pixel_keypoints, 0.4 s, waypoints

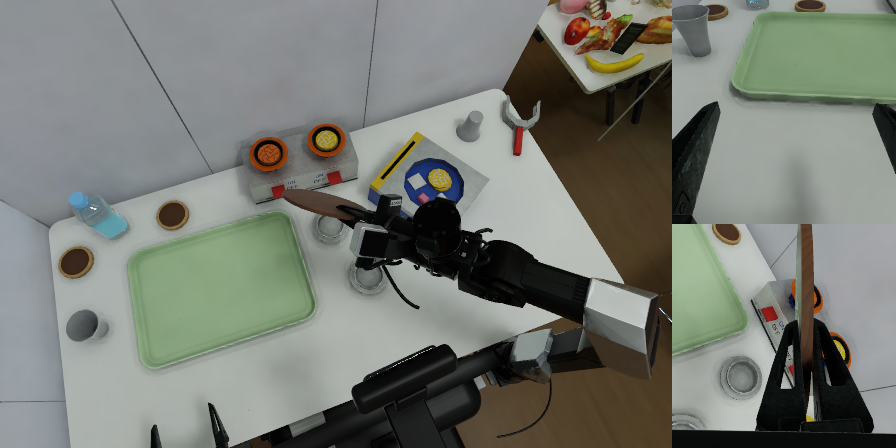R 19 -15 657, -81 -34 47, 24 -94 -25, 5. L -266 357 725, -38 -81 45, 93 -35 14, 94. Camera 903, 0 -36 -93

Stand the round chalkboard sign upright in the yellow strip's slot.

R581521478511485470514467471 L366887500382779500319820500
